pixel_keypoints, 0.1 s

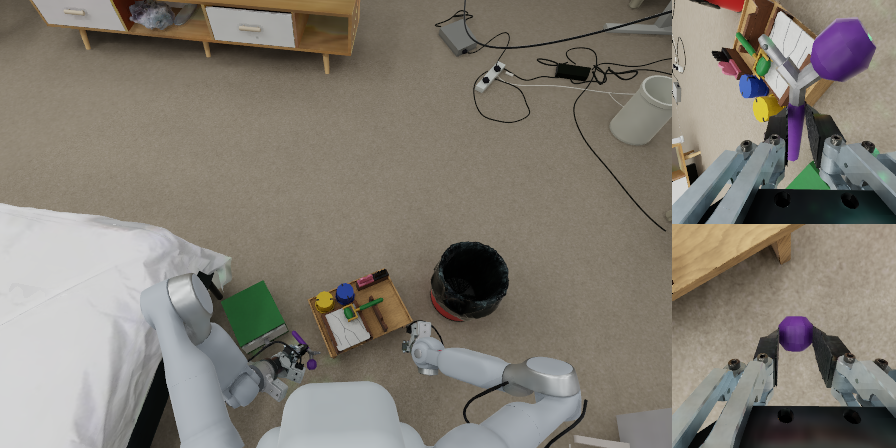R 271 445 1463, -1 22 98, 100 9 -1, 30. L -97 400 1283, 52 -8 85, -32 90 28, 17. Camera 1562, -1 -50 -87

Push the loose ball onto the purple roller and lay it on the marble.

R579684483567680483573681484 L449705506473688501476681503
